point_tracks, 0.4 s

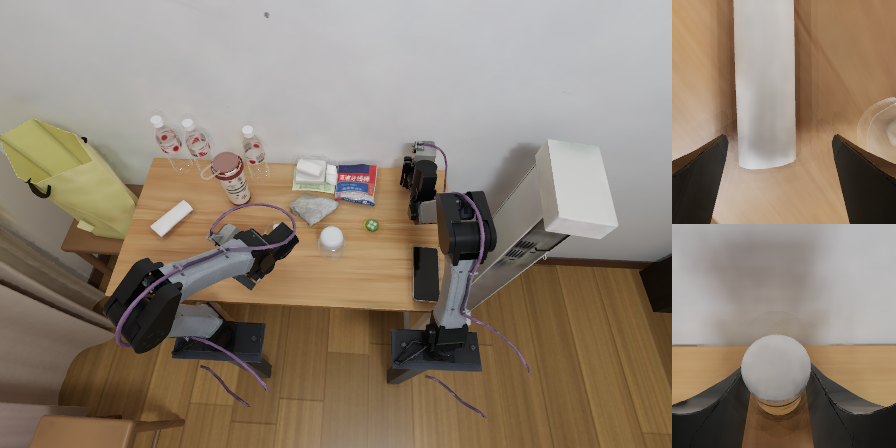R 242 -174 1148, 5 -70 71, 100 5 -2, 38. L -221 116 1000, -42 3 91, 57 -77 29, 77. Camera 977, 1 -47 -88
0: (416.4, 193.5, 1.063)
1: (403.1, 168.8, 1.149)
2: (421.3, 169.6, 1.148)
10: (266.9, 269.4, 0.891)
11: (267.1, 251.9, 1.014)
12: (244.9, 280.0, 0.986)

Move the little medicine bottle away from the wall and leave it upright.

0: (429.4, 216.2, 0.975)
1: (420.7, 186.5, 1.056)
2: (427.6, 186.9, 1.056)
10: (265.0, 272.4, 0.903)
11: (264.4, 256.1, 1.026)
12: (242.4, 283.5, 0.995)
